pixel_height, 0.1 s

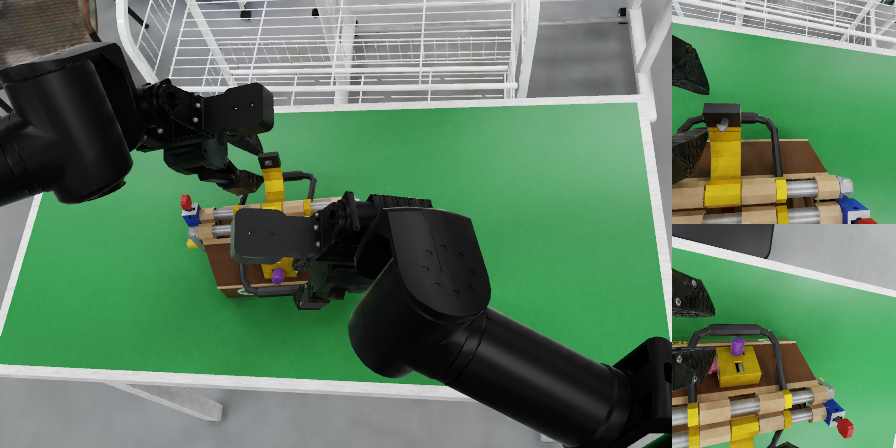R -165 732 262, -50 86 11, -1 -13 99, 25. L -232 735 436, 25 94 24, 1 24 -97, 33. Camera 915, -15 90 41, 99 16 0

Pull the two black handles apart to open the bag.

R300286167500500500499 L261172164499500500501
